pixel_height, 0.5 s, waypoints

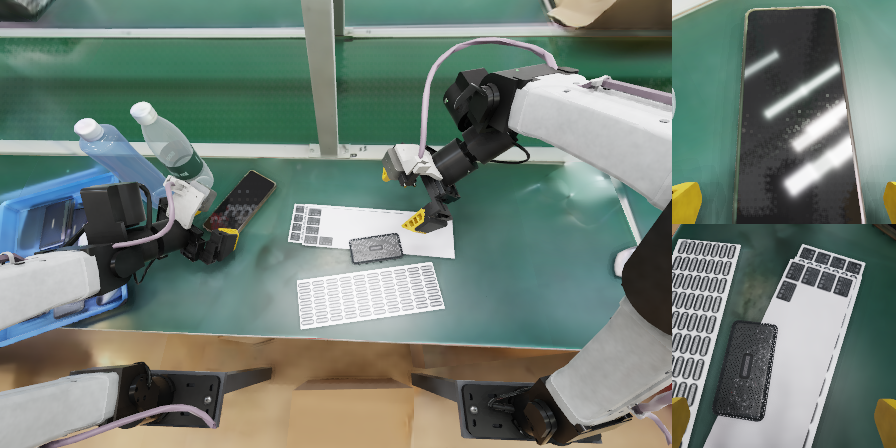R 101 460 253, -67 72 -19, -27 1 96, 93. L -258 541 249, 38 71 59, 84 0 -55, 93. Camera 579, -2 91 41, 100 2 0

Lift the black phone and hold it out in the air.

R399199118500500500501 L224220011497498500501
